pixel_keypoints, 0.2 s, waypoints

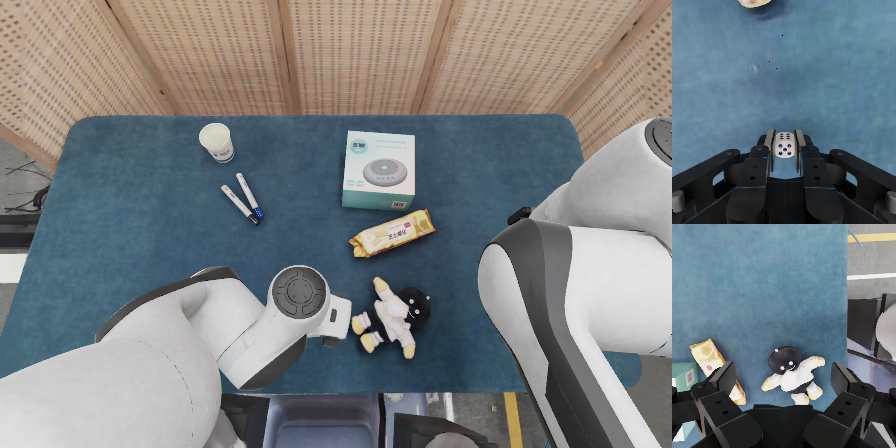R 263 77 562, 2 40 92, -9 91 -40, 85. L -81 204 771, -11 36 93, -18 91 -37, 16. Camera 851, 0 -37 -93

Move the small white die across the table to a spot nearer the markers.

L460636492458654498460639490
